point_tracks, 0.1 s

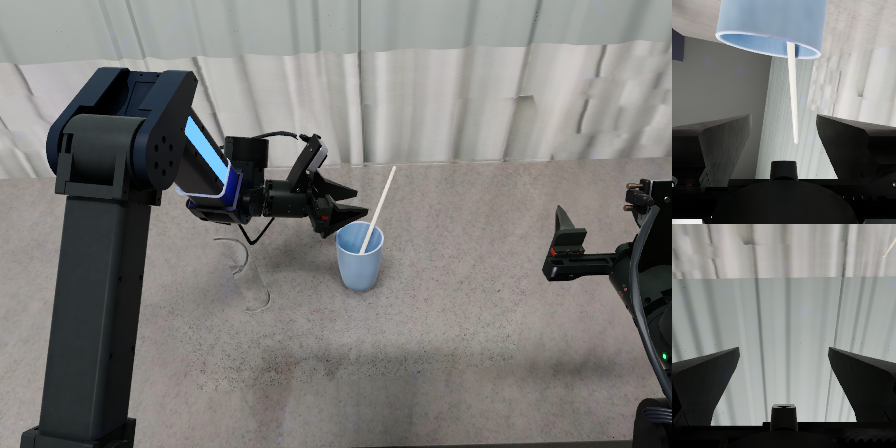R 294 -10 544, -3 -64 77, -100 3 -1, 84. L 30 -33 773, 95 3 31, -25 -52 81, 58. Camera 664, -3 -74 -68
0: (656.7, 295.9, 0.451)
1: (645.5, 213.4, 0.544)
2: (553.0, 216.5, 0.543)
10: (280.5, 199.8, 0.736)
11: (348.5, 191.7, 0.804)
12: (362.2, 215.7, 0.741)

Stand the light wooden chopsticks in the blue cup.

0: (656.7, 295.9, 0.451)
1: (645.5, 213.4, 0.544)
2: (553.1, 216.5, 0.543)
10: (261.0, 181.7, 0.708)
11: (332.3, 172.3, 0.783)
12: (347.4, 201.6, 0.706)
